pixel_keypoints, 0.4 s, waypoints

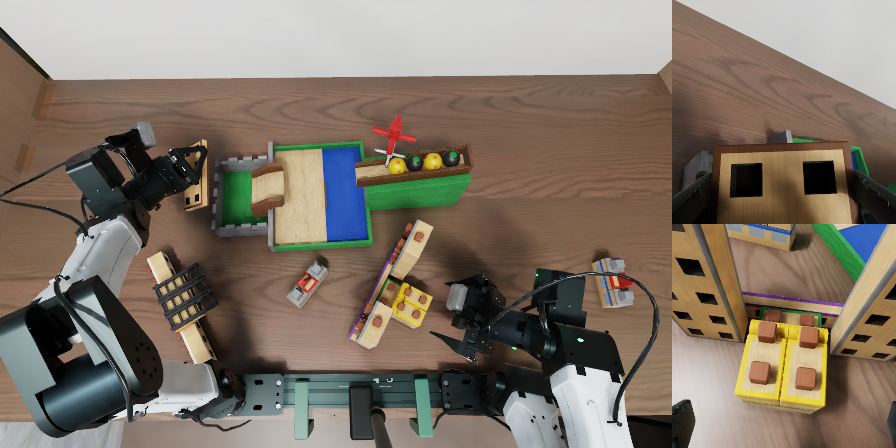R 195 154 672, -71 -8 70, 37 -89 27, 89. L -277 -131 720, 41 -63 66, 79 -13 -60, 63. Camera 806, -2 -34 -94

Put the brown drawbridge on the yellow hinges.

R676655500599673499616584501 L373446428436382385425400409
